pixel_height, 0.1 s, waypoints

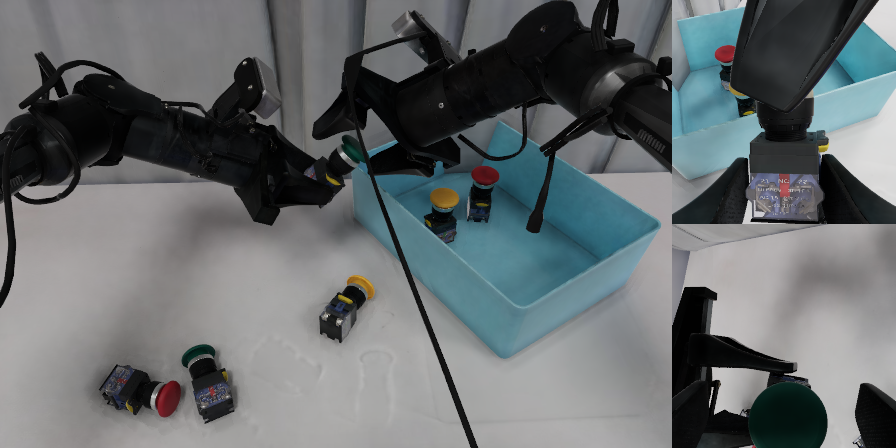R 15 357 523, -74 61 29, 67 71 22, 78. L -25 393 508, 85 49 21, 24 1 -97, 37. Camera 576, 0 67 75, 100 1 0

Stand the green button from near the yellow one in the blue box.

R351149215499500501499 L315182182500500500463
